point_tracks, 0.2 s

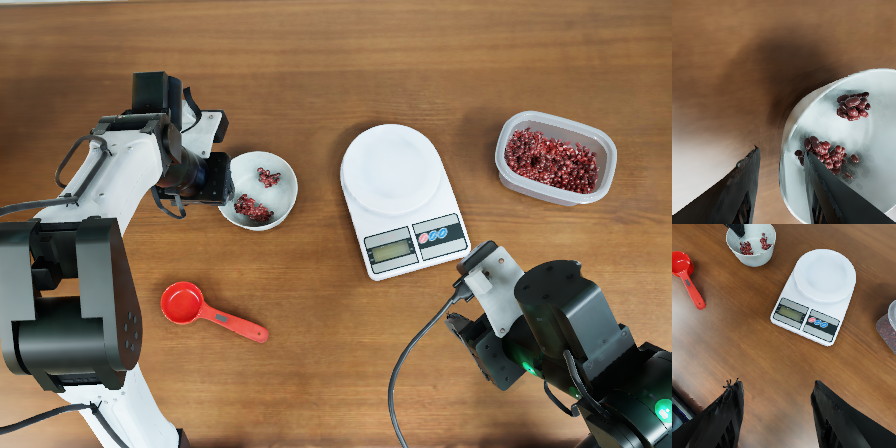R 151 96 717, -40 -18 90, 76 -62 21, 45. L -170 -48 940, 25 17 95, 97 2 -25, 35. Camera 904, -2 -34 -94
0: (547.4, 348.8, 0.609)
1: (451.4, 330.1, 0.710)
2: (493.3, 292.0, 0.724)
10: (178.7, 170.1, 0.826)
11: (236.1, 191.0, 0.933)
12: (201.0, 190.9, 0.947)

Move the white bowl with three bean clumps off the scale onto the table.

0: (547.5, 348.8, 0.609)
1: (451.3, 330.3, 0.710)
2: (493.6, 291.8, 0.724)
10: (156.5, 146.4, 0.760)
11: (221.1, 162.3, 0.869)
12: (182.8, 161.3, 0.883)
